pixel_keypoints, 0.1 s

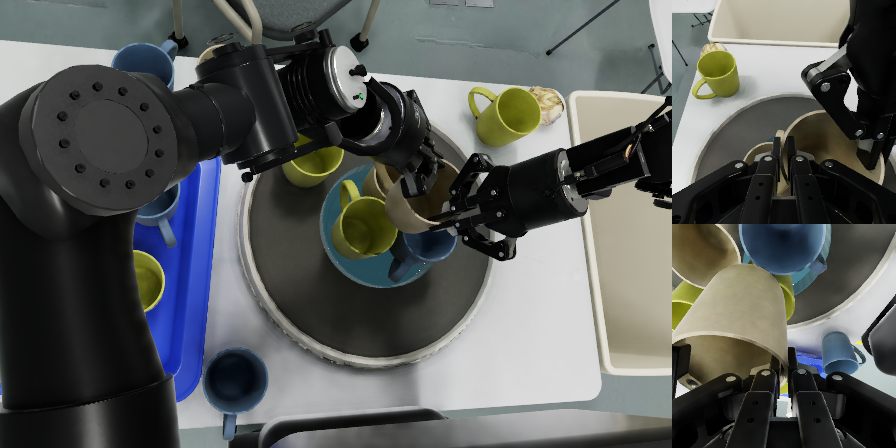R 130 -2 679, -69 25 68, 22 97 -13, 8. L 125 -81 690, 52 16 84, 7 97 -23, 9. Camera 874, 24 -21 -95

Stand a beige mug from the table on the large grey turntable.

R691457500598472502608524498 L557362500598416501596394498
